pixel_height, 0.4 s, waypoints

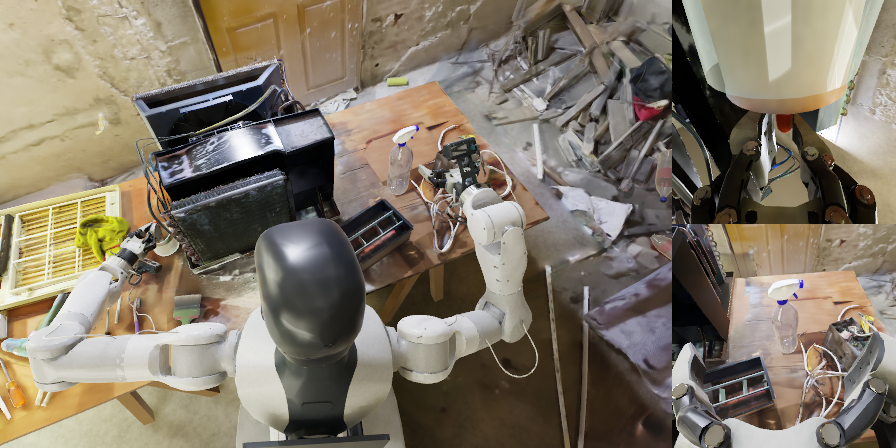R 264 817 646, -31 25 92, 95 0 32, 126. L -576 1096 607, 40 13 91, -92 0 40, 14. Camera 1226, -1 87 49, 100 1 0

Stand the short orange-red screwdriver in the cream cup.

L156228117500500500516
